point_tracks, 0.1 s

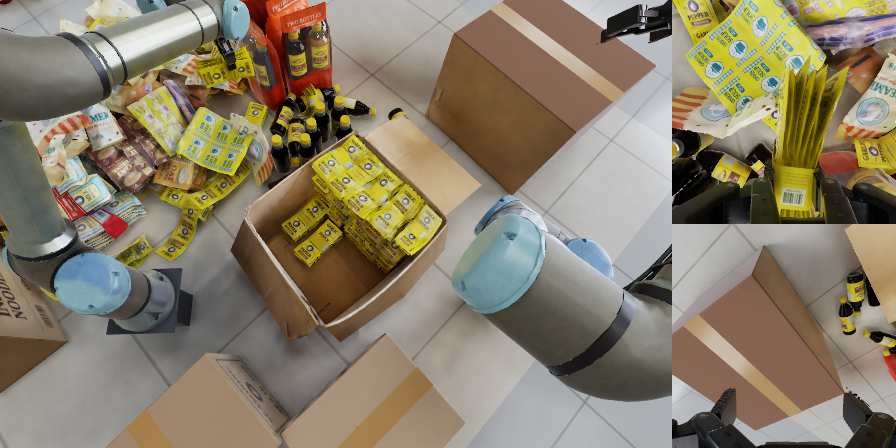R 529 -342 665, -3 -14 99, -100 4 -2, 88. L -304 -462 1039, 1 36 93, -49 -81 32, 29. Camera 1120, -1 -36 -93
0: (691.9, 7.4, 0.546)
1: (655.4, 35.5, 0.666)
2: (597.5, 37.5, 0.664)
10: (215.6, 25.3, 0.927)
11: (225.7, 56.0, 1.047)
12: (232.6, 67.7, 1.031)

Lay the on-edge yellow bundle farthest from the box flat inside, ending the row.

10: (215.2, 24.5, 0.918)
11: (227.0, 59.1, 1.033)
12: (229.8, 63.9, 1.027)
